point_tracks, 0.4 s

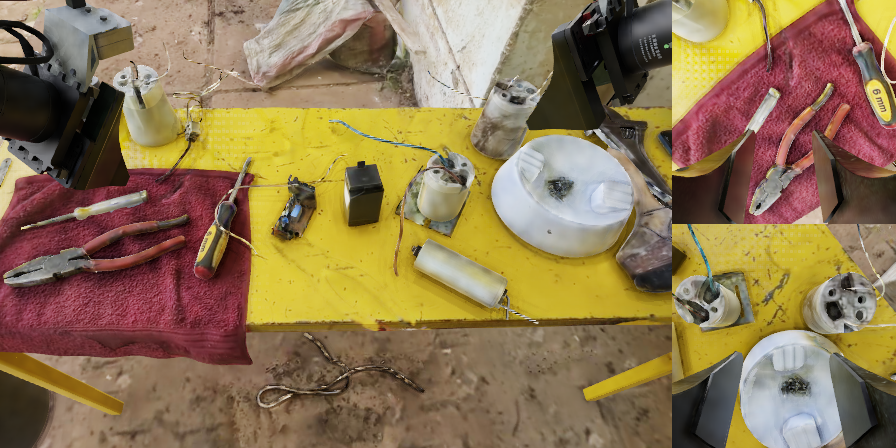R 244 -141 489, -57 0 82, 63 -64 44, 71. L -254 -68 474, 32 2 95, 81 51 -28, 47. Camera 479, 3 -54 -84
0: (681.3, 67.6, 0.390)
1: (534.0, 121.2, 0.469)
2: (567.3, 79.8, 0.509)
10: (-14.2, 139.8, 0.360)
11: (125.3, 176.9, 0.465)
12: (84.7, 148.0, 0.484)

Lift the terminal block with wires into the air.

0: (681.0, 68.0, 0.390)
1: (533.7, 121.4, 0.469)
2: (567.3, 80.0, 0.509)
10: (60.8, 122.4, 0.386)
11: (160.0, 126.6, 0.501)
12: (105.1, 115.3, 0.503)
